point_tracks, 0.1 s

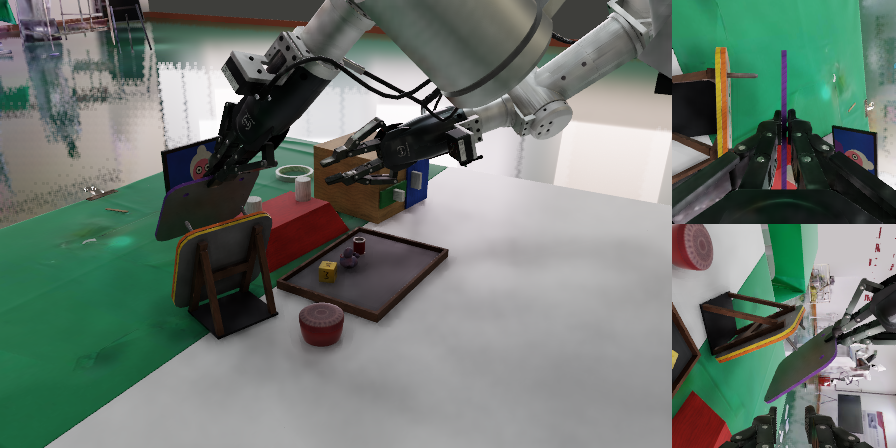R -7 -87 991, -93 35 -14, -25 -85 -46, 26. L -171 -67 865, -61 58 54, -51 -81 30, 5. Camera 501, 0 -91 -40
0: (398.6, 146.4, 1.009)
1: (335.1, 182.9, 1.002)
2: (328.1, 157.9, 0.981)
10: (261.5, 120.8, 0.800)
11: (212.2, 170.4, 0.869)
12: (220.1, 184.3, 0.861)

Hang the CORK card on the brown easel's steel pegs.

0: (398.6, 146.4, 1.009)
1: (335.2, 183.0, 1.002)
2: (328.1, 157.9, 0.981)
10: (255.4, 129.0, 0.814)
11: (207.5, 182.9, 0.877)
12: (213.8, 193.4, 0.869)
